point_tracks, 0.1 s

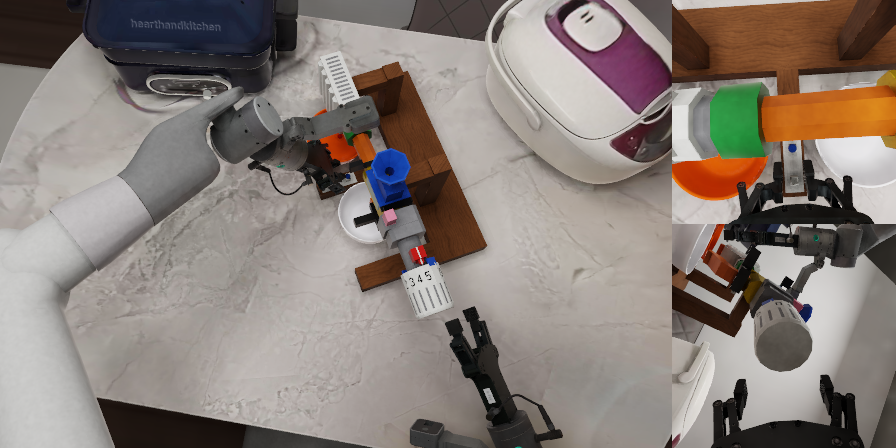R 178 139 751, -38 -92 14, -51 8 -86, 69. L -1 -94 940, 47 10 88, 33 90 -29, 20. Camera 949, 0 -31 -95
0: (500.8, 407.5, 0.734)
1: (473.9, 317.0, 0.789)
2: (454.3, 332.2, 0.713)
10: (298.6, 155.1, 0.835)
11: (339.2, 180.0, 0.935)
12: (331.6, 160.2, 0.946)

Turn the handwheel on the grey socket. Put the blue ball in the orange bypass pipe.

0: (485.8, 412.9, 0.738)
1: (461.7, 322.7, 0.797)
2: (441.0, 335.8, 0.719)
10: (298.6, 155.1, 0.835)
11: (339.3, 180.3, 0.935)
12: (331.5, 160.0, 0.946)
